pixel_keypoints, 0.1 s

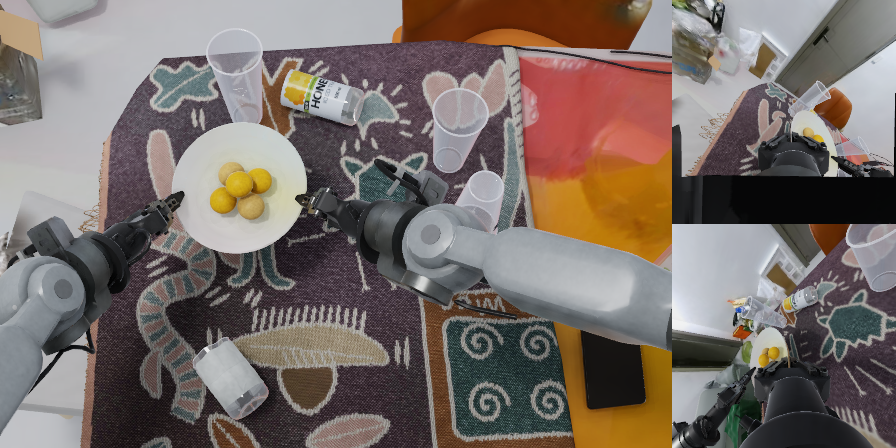R -48 -34 1146, -57 -21 80, 69 40 60, 7. L -219 -39 1152, 36 -46 81, 77 -35 -54, 6. Camera 1143, 0 -40 -91

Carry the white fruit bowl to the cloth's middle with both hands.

R552507494493474496504483493 L329536492381469492371478491
